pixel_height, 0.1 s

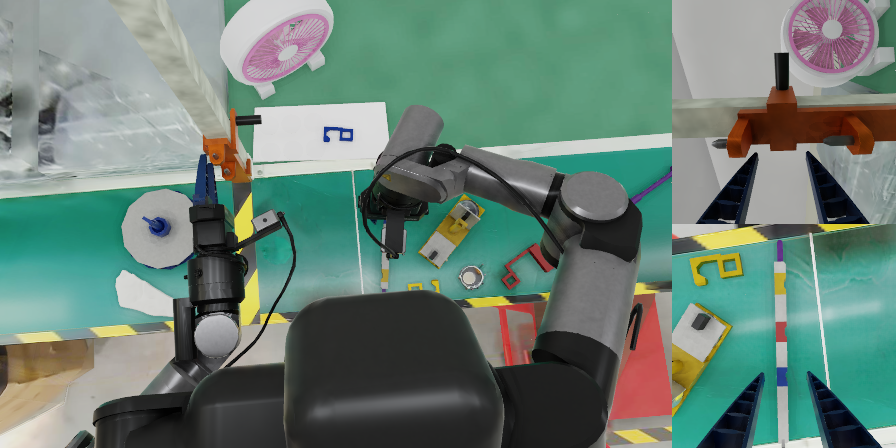R 99 1079 192, -2 98 -22, -100 -1 4, 42. L -215 910 252, -8 0 100, 0 100 0, 47. Camera 1147, 0 99 17, 100 0 0

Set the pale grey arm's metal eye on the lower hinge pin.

R390222065499502499499 L206167237500500500501
